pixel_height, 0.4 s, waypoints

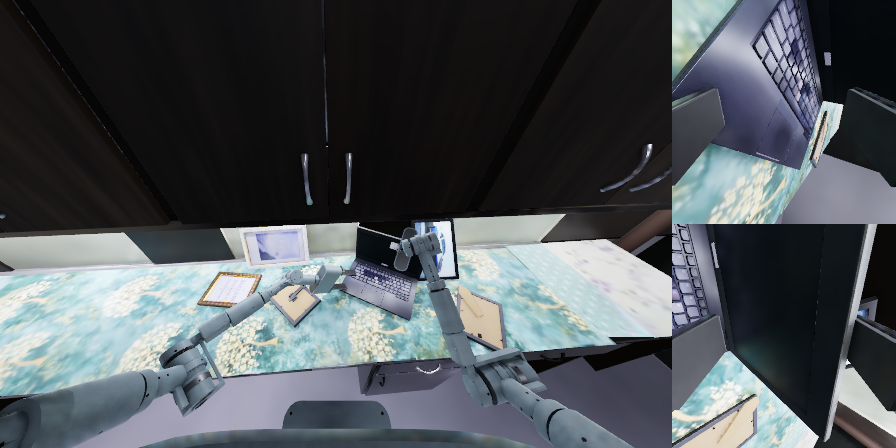R 303 625 574, 31 71 63, 31 -70 64, 88. L 57 779 524, 80 50 33, 46 -87 18, 88. Base. Camera 858, 0 64 77, 100 0 0

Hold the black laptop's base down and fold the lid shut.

R403254230498500501499 L348281073500500500501 B500500500
